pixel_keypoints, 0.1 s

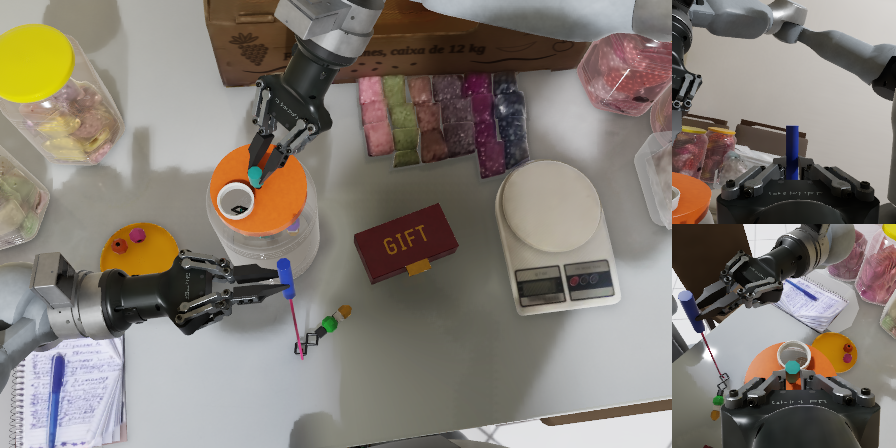R -91 -60 790, -45 69 57, -72 -65 22, 16. L -61 61 730, 99 -13 -8, 7 86 -51, 14. Camera 980, 0 -33 -95

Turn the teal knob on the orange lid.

R475318498433442503419415502 L334609474444604479443577469
